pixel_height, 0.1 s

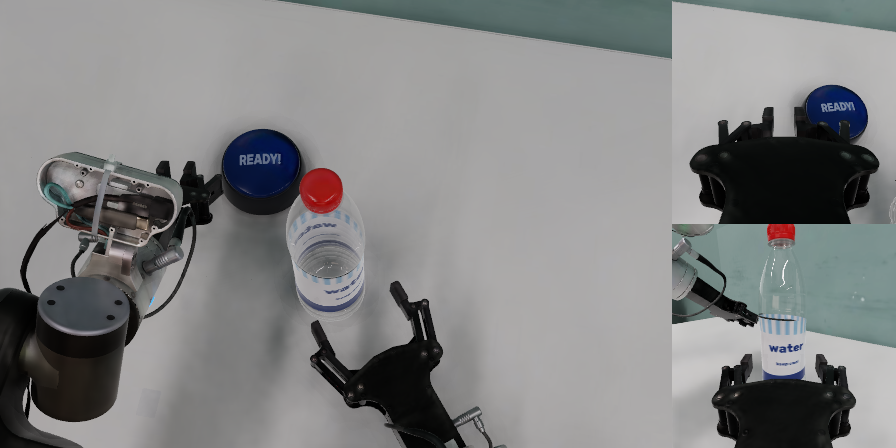R 19 738 230, -46 0 89, 89 1 46, 70. L -150 733 364, 10 58 81, 99 -7 -7, 17. Camera 820, 0 92 40, 100 1 0

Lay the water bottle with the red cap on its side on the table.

R358320083500500500500 L179170089495499502487
